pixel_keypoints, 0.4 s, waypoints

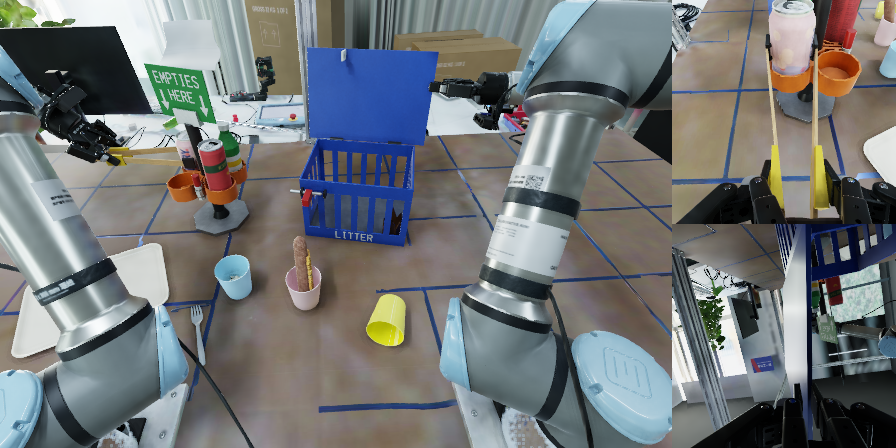R 237 -339 824, -100 -6 6, -9 52 -85, 13. L -574 -180 888, 69 51 51, 2 69 -72, 45. Camera 651, -2 -73 -68

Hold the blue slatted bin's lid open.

R645298500594294496596297504 L238356503284405519289397486
